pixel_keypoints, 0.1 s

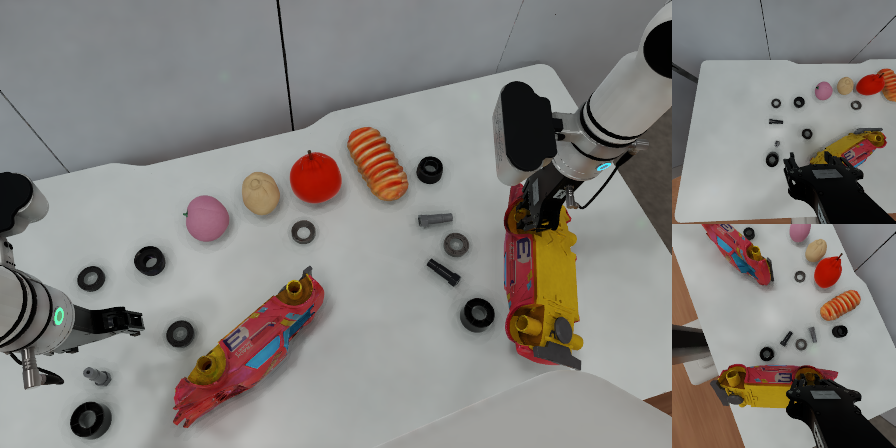R 247 -11 680, -6 42 90, 11 -90 43, 20. L -254 121 566, -5 29 95, 96 -25 13, 62. Camera 748, 0 -45 -89

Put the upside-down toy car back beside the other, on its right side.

R721415503666495505666475493 L215648500305651500229682500
